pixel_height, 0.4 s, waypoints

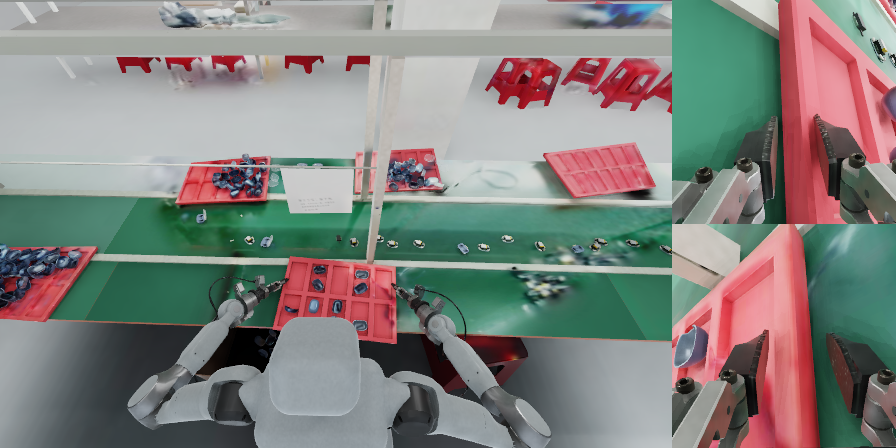R 258 1209 577, -41 49 77, 70 71 -8, 39. L -254 1215 615, 60 45 66, 67 -73 -11, 22. Camera 1231, -1 79 62, 100 1 0

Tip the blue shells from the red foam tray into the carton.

R394286020499499499491 L286281014500500500478
